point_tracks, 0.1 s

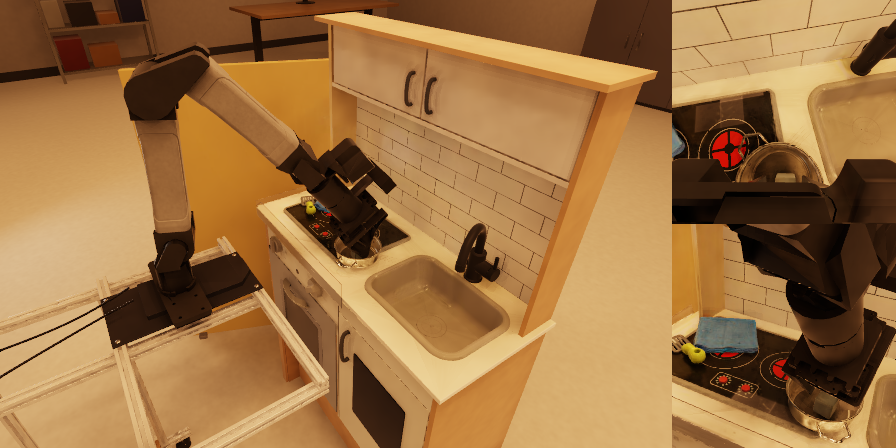R 47 51 887, 57 52 64, 38 52 -76, 45. Camera 560, -1 -83 -55
0: (324.7, 218.2, 0.810)
1: (352.2, 239.7, 0.912)
2: (365.0, 257.2, 0.862)

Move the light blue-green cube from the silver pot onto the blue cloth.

0: (324.6, 218.1, 0.809)
1: (352.4, 240.0, 0.910)
2: (365.1, 257.5, 0.860)
